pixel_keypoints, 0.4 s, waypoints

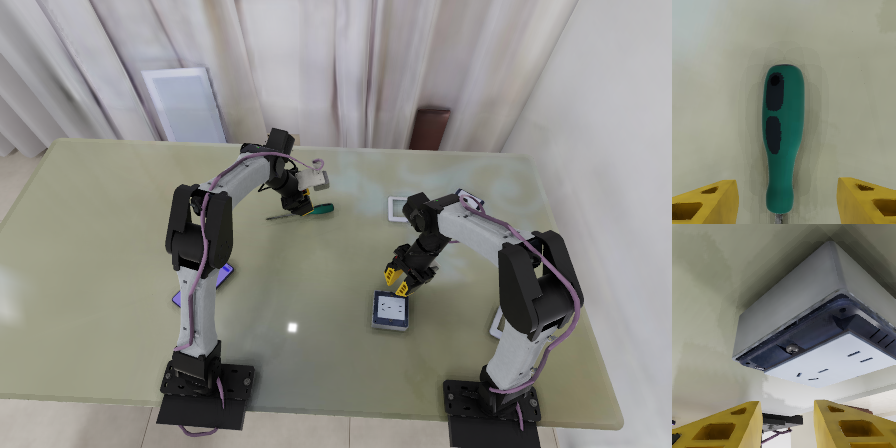R 142 147 871, -43 73 52, 60 67 -44, 23. L -78 -65 1007, 46 33 83, 24 85 -47, 44. Camera 895, 0 -54 -84

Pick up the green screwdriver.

R588540500552580502567605498 L438434517467482505463452513
